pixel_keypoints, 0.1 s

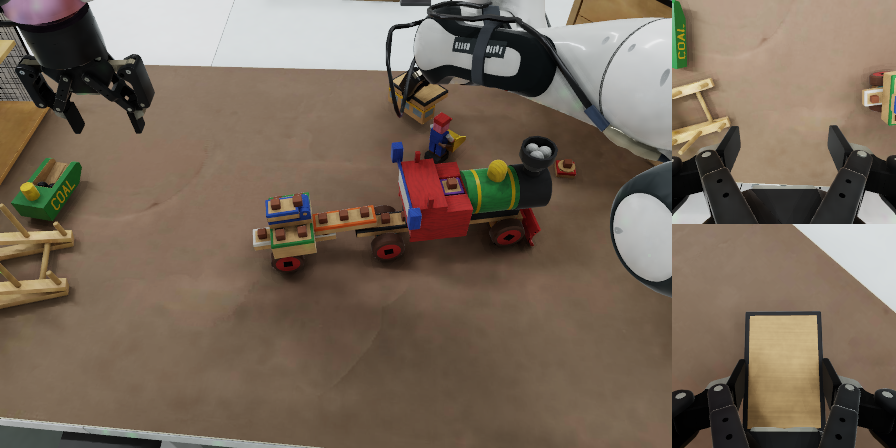R 158 -257 988, -26 26 93, 78 -51 36, 64. L -294 -125 681, 3 61 79, 100 1 -5, 78. Camera 703, -4 -61 -79

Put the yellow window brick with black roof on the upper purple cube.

R621205455579278460593261451 L236236500310357500241357500
